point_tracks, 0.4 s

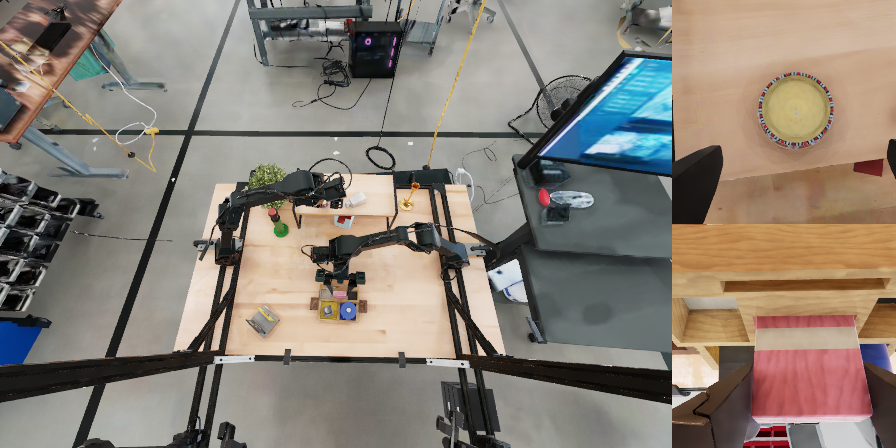R 14 259 951, -3 90 43, 100 5 -3, 50. L -59 -92 910, 8 -9 99, 99 13 -7, 79. Camera 1037, 0 -42 -91
0: (341.2, 266.4, 0.899)
1: (330.6, 292.2, 0.952)
2: (349.1, 293.3, 0.950)
10: (314.0, 197.8, 0.791)
11: (333.2, 200.0, 0.907)
12: (306.3, 196.7, 0.914)

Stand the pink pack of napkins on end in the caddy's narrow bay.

0: (341.1, 266.6, 0.900)
1: (331.7, 292.4, 0.953)
2: (347.8, 293.4, 0.952)
10: (314.0, 197.8, 0.791)
11: (333.3, 200.1, 0.907)
12: (306.1, 196.7, 0.914)
